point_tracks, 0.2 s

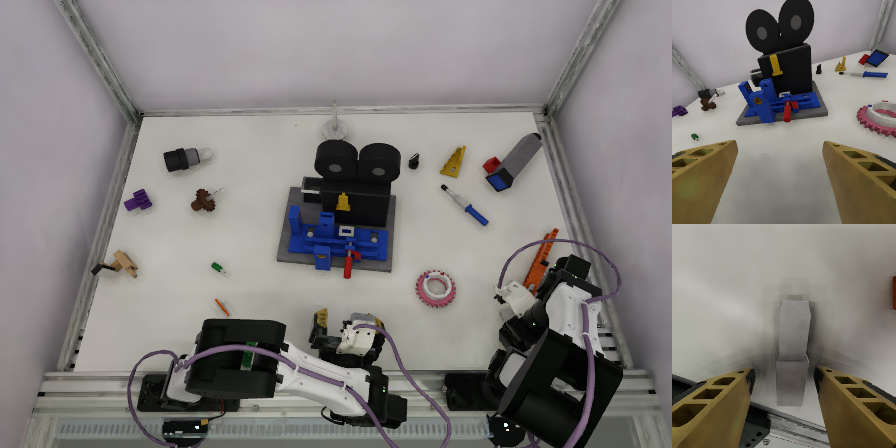R 390 233 955, 1 50 87, 86 -45 24, 57. L 20 180 887, 0 -73 68, 98 15 16, 83. Camera 966, -2 -49 -87
0: (544.5, 317.3, 0.851)
1: (508.4, 345.1, 0.945)
2: (536.3, 326.4, 0.964)
10: (346.9, 375.8, 0.806)
11: (371.7, 319.7, 0.895)
12: (320.0, 313.3, 0.879)

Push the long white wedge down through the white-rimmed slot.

0: (544.8, 316.2, 0.854)
1: (508.8, 342.7, 0.950)
2: (536.5, 324.3, 0.968)
10: (346.8, 375.8, 0.806)
11: (371.4, 319.7, 0.895)
12: (320.1, 313.3, 0.879)
